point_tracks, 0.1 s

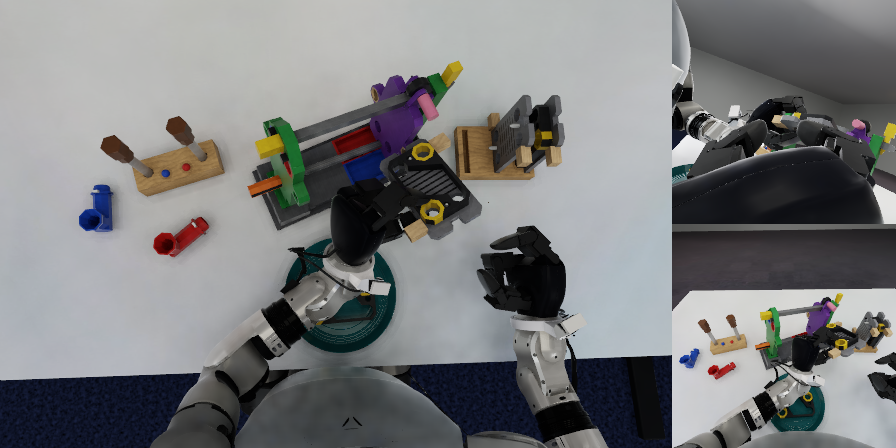R 198 44 541, -87 -34 -35, 39 -92 -6, 29, tips -13 62 125, -13 100 122, -48 41 56. L 110 -27 546, 90 -40 15, -10 -54 -84, 22, tips 8 61 123, 9 90 129, 47 35 55. Camera 692, 1 -20 -98
0: (554.5, 285.6, 0.583)
1: (482.1, 275.8, 0.543)
2: (497.6, 240.9, 0.540)
3: (-0.013, 0.062, 0.125)
4: (-0.013, 0.100, 0.122)
5: (-0.048, 0.041, 0.056)
10: (337.6, 241.2, 0.528)
11: (422.1, 193.8, 0.529)
12: (419.9, 212.4, 0.564)
13: (0.008, 0.061, 0.123)
14: (0.009, 0.090, 0.129)
15: (0.047, 0.035, 0.055)

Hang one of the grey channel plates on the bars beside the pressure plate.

0: (559.6, 284.4, 0.583)
1: (487.5, 276.9, 0.542)
2: (505.5, 236.9, 0.538)
3: (-0.013, 0.063, 0.125)
4: (-0.013, 0.099, 0.122)
10: (317.5, 253.9, 0.496)
11: (411.2, 220.9, 0.511)
12: (407.4, 230.0, 0.531)
14: (0.009, 0.091, 0.130)
